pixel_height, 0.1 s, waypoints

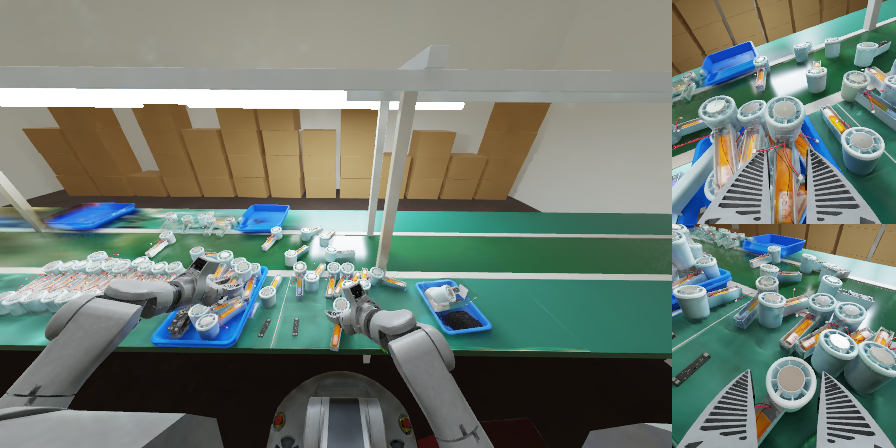R 17 593 443, -35 65 67, 87 -5 49, 86. L -366 536 498, 11 65 76, 93 21 -31, 49. Base. Camera 638, 0 50 87, 100 -1 0

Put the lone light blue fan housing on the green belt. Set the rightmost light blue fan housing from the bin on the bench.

R340307045501500500439 L233283101500500500451 B499500500
